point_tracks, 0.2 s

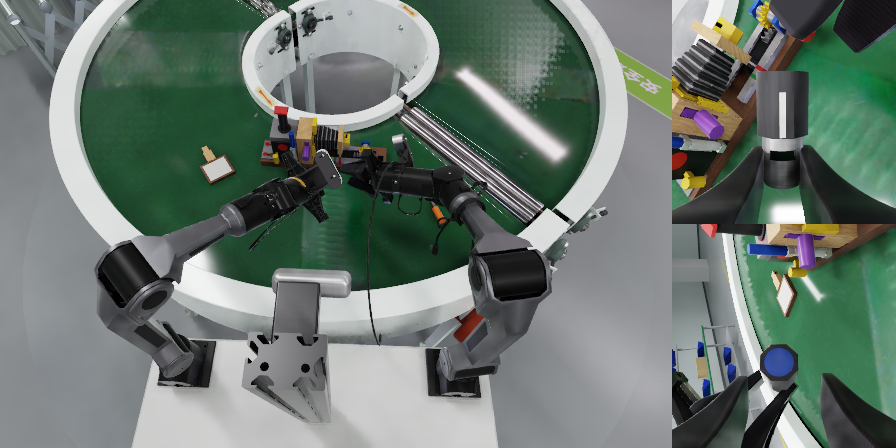R 34 -110 894, -83 -16 53, 38 53 76, 42. L -45 -94 912, 27 -23 93, 49 87 7, 22. Camera 921, 1 -47 -88
0: (401.0, 180.1, 0.831)
1: (346.3, 165.5, 0.871)
2: (356.1, 183.1, 0.918)
10: (296.6, 190.7, 0.800)
11: (320.5, 190.5, 0.913)
12: (311.5, 174.3, 0.910)

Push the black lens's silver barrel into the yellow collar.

0: (400.7, 180.4, 0.830)
1: (345.5, 166.7, 0.868)
2: (355.1, 184.3, 0.915)
10: (296.6, 190.8, 0.800)
11: (318.2, 186.4, 0.913)
12: (313.8, 178.6, 0.911)
